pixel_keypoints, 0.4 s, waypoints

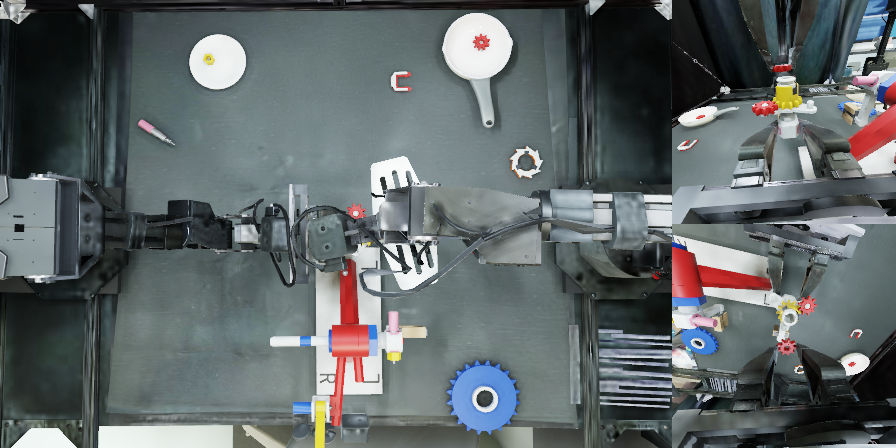R 88 4 643, 1 7 100, -21 -98 7, 27. L 39 14 728, 100 0 -2, 0 100 -6, 28. Camera 832, -1 -6 -100

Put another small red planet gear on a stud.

R568504519561535516554491515 L449514499525523501525504498
